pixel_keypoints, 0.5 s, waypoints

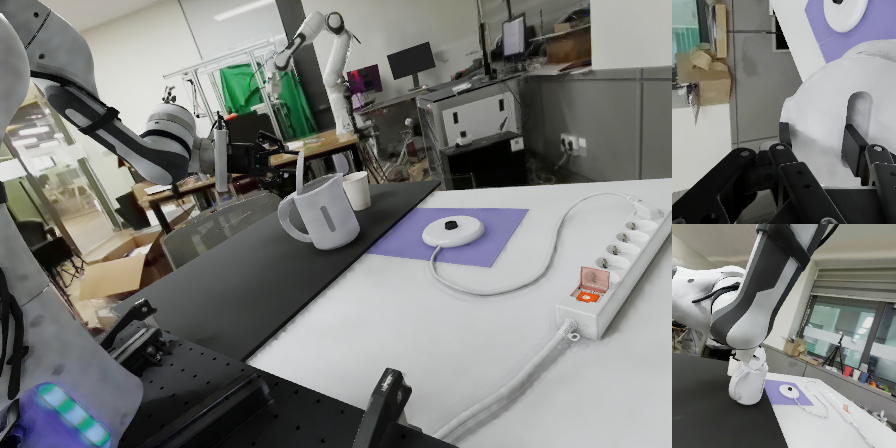R -100 -153 871, 100 5 9, -7 93 35, 42. Camera 382, -28 -89 -35

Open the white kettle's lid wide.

R410412501456383490460428495
